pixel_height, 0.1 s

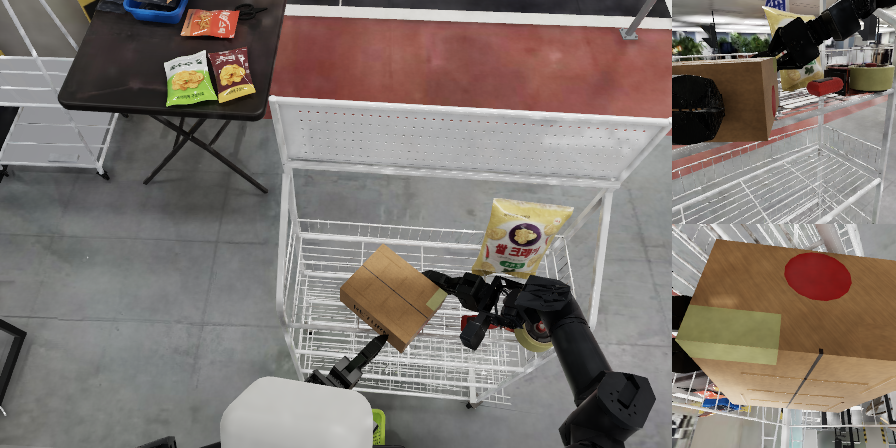R 216 1146 454, -73 50 47, -43 -86 26, 0. L 113 1142 297, 67 31 68, -22 95 -22, 0. Camera 1218, 0 88 47, 100 0 0

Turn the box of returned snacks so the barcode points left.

R421276069499496499500 L385341076500502500500
